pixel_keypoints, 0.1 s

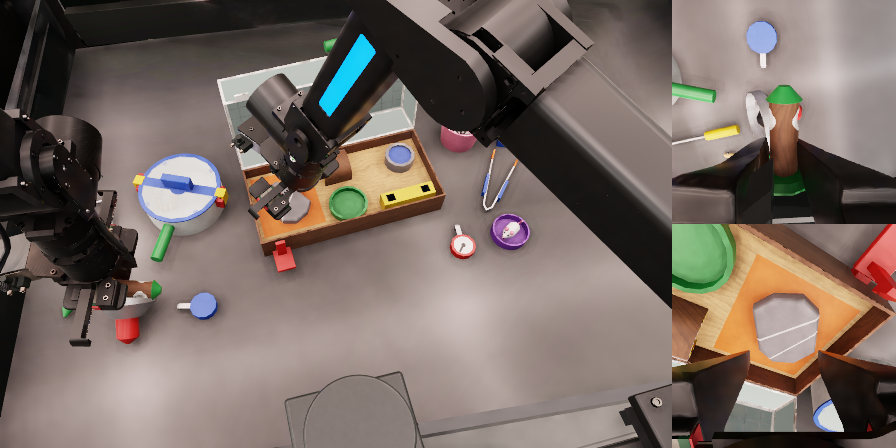R -72 -50 758, -25 23 94, -69 64 -35, 54. L -256 75 587, -8 47 88, 2 88 -47, 20. Camera 713, 0 -48 -88

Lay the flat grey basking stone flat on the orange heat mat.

R485388456479418459452451464 L249529500285607508288583492
